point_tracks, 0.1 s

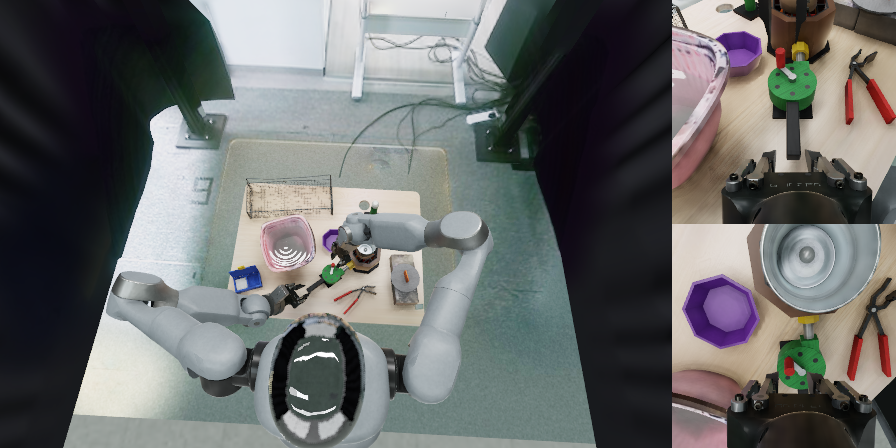R -3 150 1360, -24 48 84, 49 81 -32, 33. L -116 260 1378, 49 -6 87, 60 75 -29, 35. Camera 1427, 1 -37 -93
0: (343.1, 249.7, 1.259)
1: (331.9, 256.9, 1.368)
2: (338.7, 268.5, 1.351)
10: (287.8, 297.3, 1.274)
11: (310.5, 295.6, 1.370)
12: (302.5, 284.3, 1.386)

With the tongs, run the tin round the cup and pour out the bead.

0: (345.8, 245.7, 1.234)
1: (333.4, 251.9, 1.344)
2: (338.8, 264.6, 1.326)
10: (292.8, 298.0, 1.248)
11: (314.9, 297.2, 1.346)
12: (306.5, 285.6, 1.363)
